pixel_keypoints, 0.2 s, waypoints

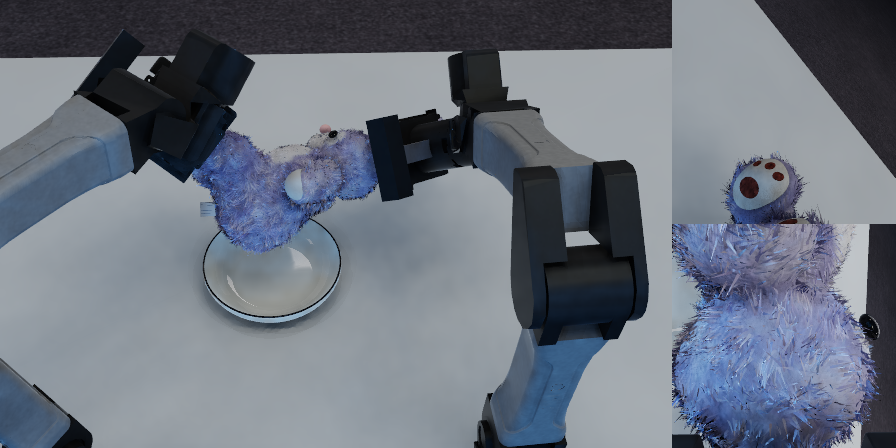R 71 -92 1116, -70 7 71, -21 -97 -10, 24. L -160 -100 1003, -27 -23 93, 61 -79 -2, 43. Camera 913, 0 -67 -74

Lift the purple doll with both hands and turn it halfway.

R631386489559410493557387495 L372385517371350516360369516
